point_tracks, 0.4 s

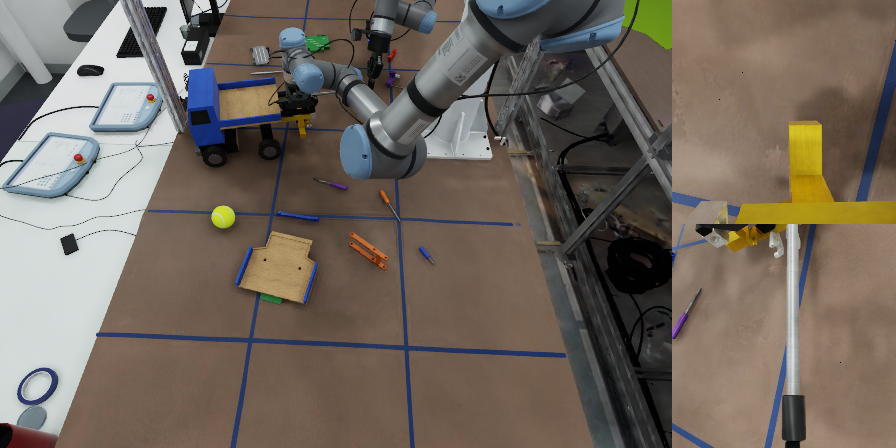R 125 -498 1415, -17 91 38, -16 -41 90, 0. L -127 -373 1388, -1 50 86, -98 15 -10, 20. Camera 998, 0 -57 -82
0: (377.7, 50.0, 1.369)
1: (371.3, 86.1, 1.406)
2: (370.0, 85.6, 1.424)
10: (297.5, 91.5, 1.284)
11: (294.4, 119.2, 1.386)
12: (305.7, 117.8, 1.390)

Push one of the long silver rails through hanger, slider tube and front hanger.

0: (372.5, 50.6, 1.367)
1: (366.2, 86.8, 1.404)
2: (364.9, 86.3, 1.422)
10: (297.5, 91.6, 1.284)
11: (297.2, 118.9, 1.387)
12: (302.9, 118.2, 1.389)
